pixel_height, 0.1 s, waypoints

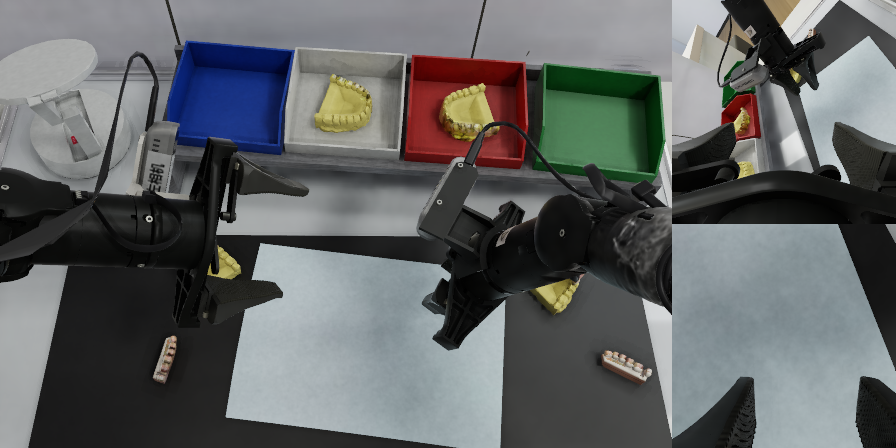R 105 681 298, -37 91 21, 49 0 87, 43. L -58 547 284, 85 49 19, -26 70 -66, 92. Camera 770, -1 88 48, 100 1 0

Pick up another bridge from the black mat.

R524312083492497487499 L309239222473493492501
